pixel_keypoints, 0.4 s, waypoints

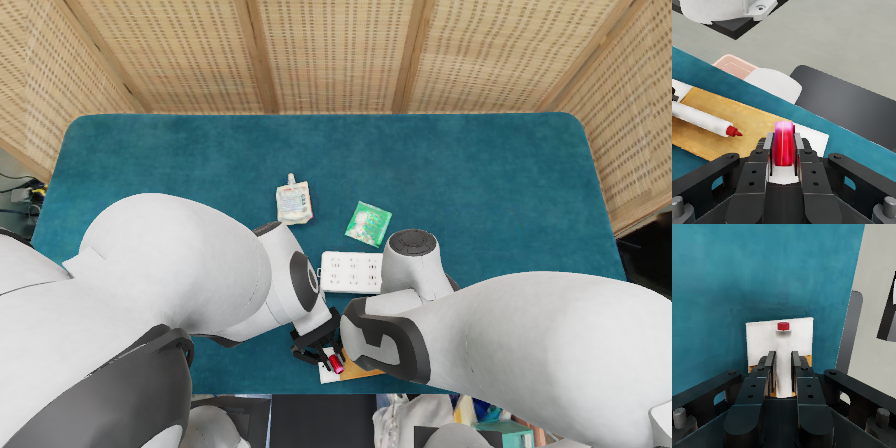R 132 259 785, 6 71 70, 14 69 -71, 13. L -4 282 778, 37 83 42, -86 47 -19, 16. Camera 854, 0 -37 -93

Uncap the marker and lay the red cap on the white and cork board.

R568655486562681495564696509 L474641503493708505501700501
